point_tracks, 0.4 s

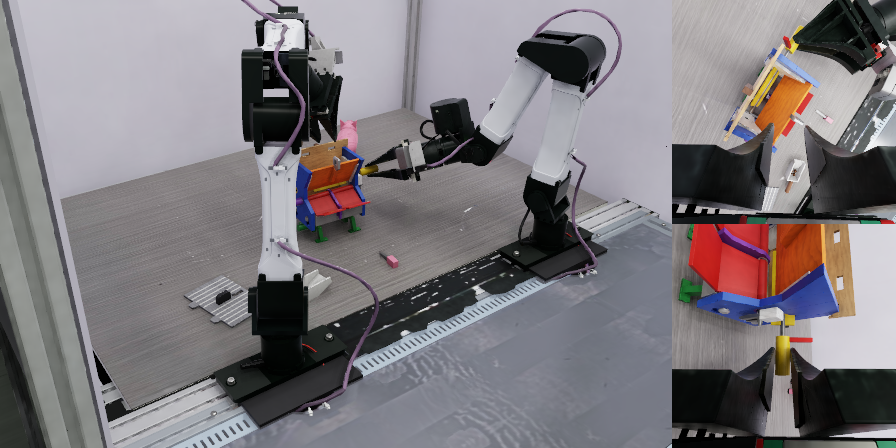R 74 -114 1477, -97 24 6, -24 -97 -9, 16. L -19 -173 1355, 43 46 78, 87 2 -49, 35. Camera 745, 0 -86 -50
0: (427.4, 155.8, 1.470)
1: (373.5, 178.1, 1.478)
2: (369.4, 161.5, 1.475)
10: (296.6, 96.8, 1.261)
11: (338.4, 133.4, 1.341)
12: (313.8, 134.8, 1.368)

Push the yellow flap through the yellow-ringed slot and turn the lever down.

0: (424.5, 155.1, 1.468)
1: (369.7, 173.8, 1.475)
2: (367.4, 164.5, 1.474)
10: (296.6, 96.6, 1.261)
11: (338.5, 133.3, 1.341)
12: (313.6, 134.6, 1.368)
